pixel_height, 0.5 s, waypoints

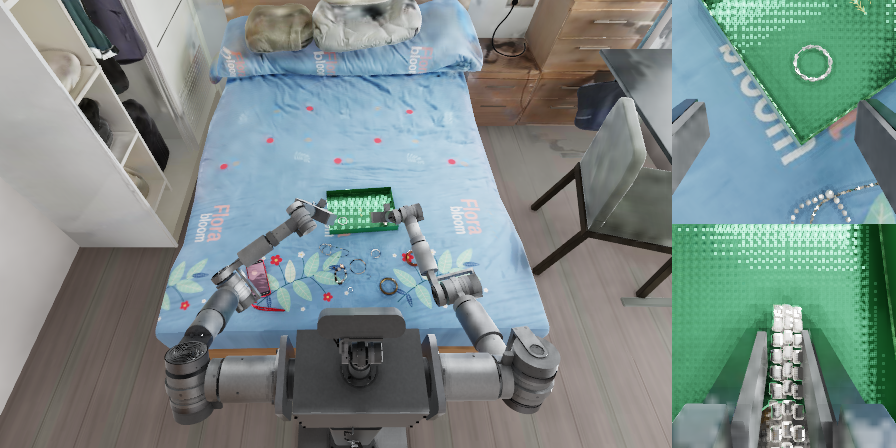R 186 1351 950, -3 81 58, 100 0 5, 12. L -72 1226 879, 29 81 51, 87 0 -50, 54. Camera 1382, -2 83 56, 100 2 0

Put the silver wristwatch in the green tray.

R384217026500500500488 L326214155500500500500
